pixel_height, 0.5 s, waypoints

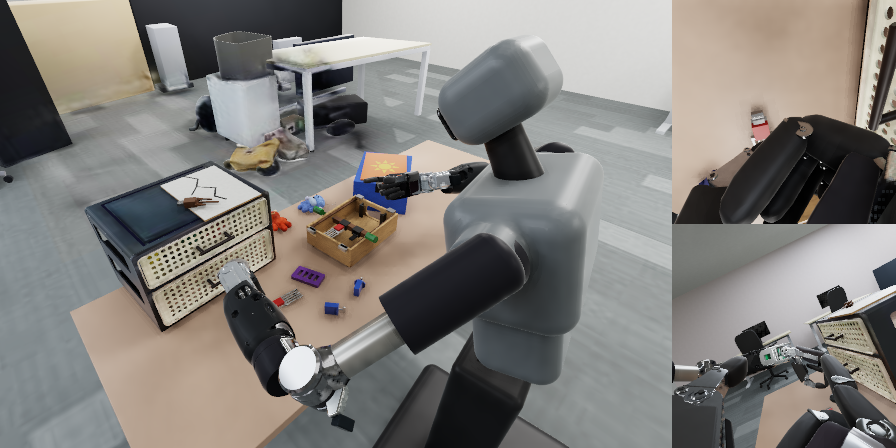R 99 430 770, -80 -26 -55, -60 43 68, 59, tips 23 4 163, 10 75 151, -2 34 79, -16 33 80, -26 24 71. L -181 614 580, 14 92 36, -53 -23 81, 0, tips -24 38 155, -10 47 144, 2 34 81, 17 33 81, 27 23 72. Camera 679, 0 59 81, 100 0 0

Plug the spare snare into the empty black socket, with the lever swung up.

R376181249500500500505t500501500i500499500 L277295041497496461500t500500500i500500500
